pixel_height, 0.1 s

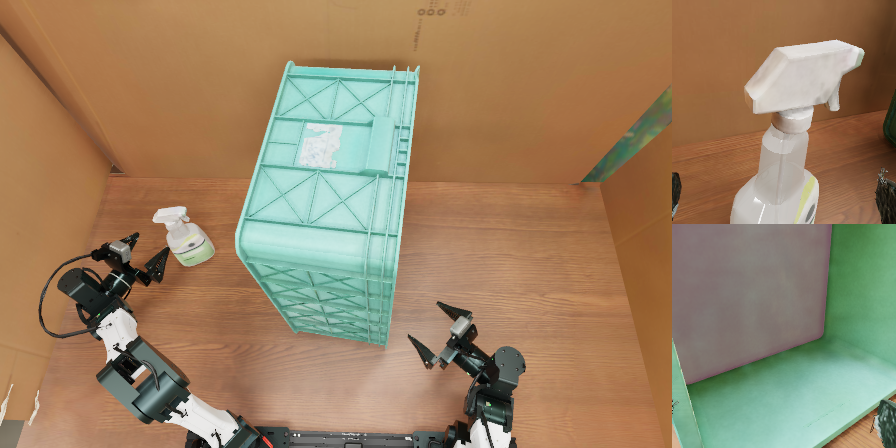R 183 951 225, -72 9 69, 69 0 72, 95. L -478 955 422, 45 10 89, 89 -8 -44, 95. Camera 1178, -2 90 44, 100 2 0

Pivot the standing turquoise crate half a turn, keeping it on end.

done
